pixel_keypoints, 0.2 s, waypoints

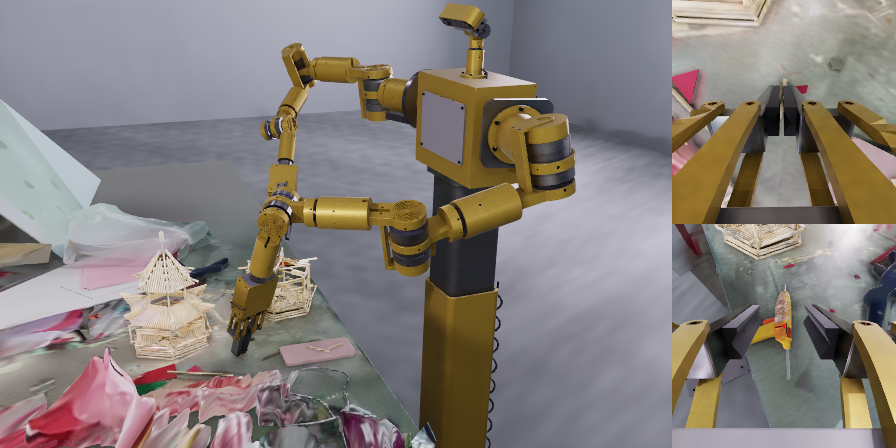R -173 34 2182, -7 93 -37, -99 -4 10, 47. L -222 285 1691, -26 77 59, 72 -25 65, 3. Camera 869, 0 -94 -34

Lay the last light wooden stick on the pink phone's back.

R446462500454518500430516500 L429608492421662491415666494
